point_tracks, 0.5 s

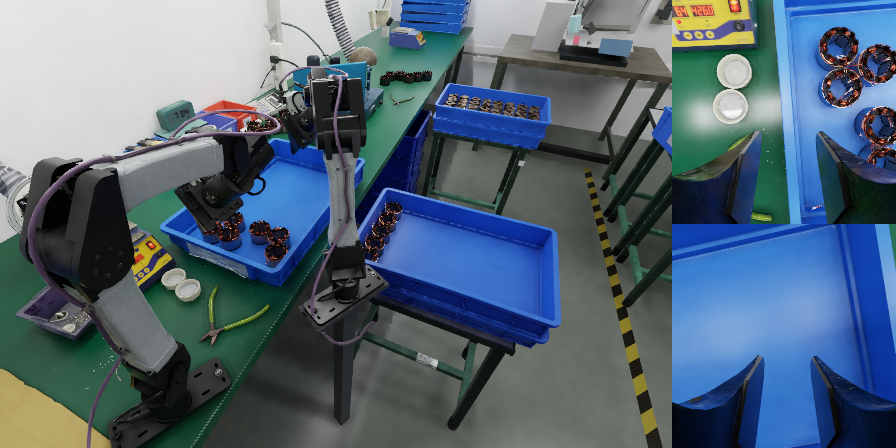R -118 -237 1043, -58 26 77, 60 -50 62, 38. L -275 -9 739, -66 23 72, 51 -57 65, 44. Camera 815, 0 -76 -65
0: (318.8, 128.5, 0.950)
1: (291.2, 150.5, 1.025)
2: (303.9, 143.6, 1.061)
10: (234.1, 205.0, 0.653)
11: (220.4, 211.9, 0.760)
12: (198.3, 228.4, 0.718)

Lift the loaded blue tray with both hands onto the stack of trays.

0: (329.9, 116.3, 1.012)
1: (298.4, 134.4, 1.073)
2: (308.3, 127.3, 1.112)
10: (247.3, 220.1, 0.691)
11: (226.3, 222.8, 0.790)
12: (207.2, 239.6, 0.747)
